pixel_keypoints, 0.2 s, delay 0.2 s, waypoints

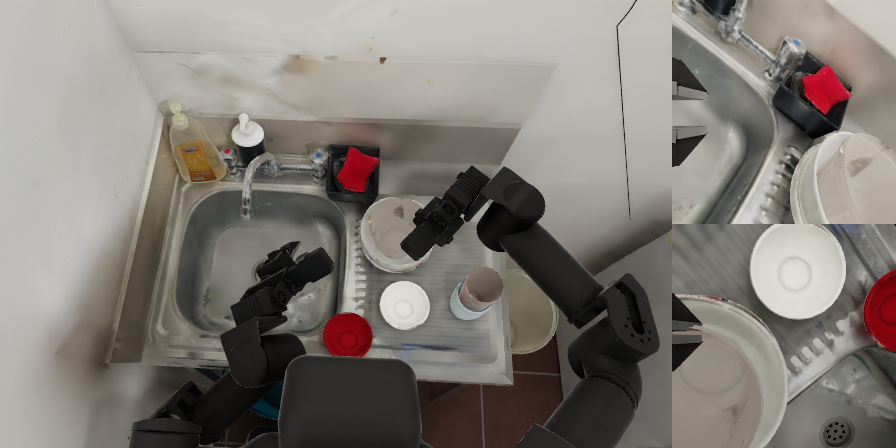R 176 38 1164, -25 43 86, -72 -68 13, 3. L -79 60 1138, 24 -40 88, 56 80 21, 20. Camera 1332, 1 -39 -92

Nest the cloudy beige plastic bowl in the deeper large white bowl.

R605493508589538507577522508 L442586499469557500455531499
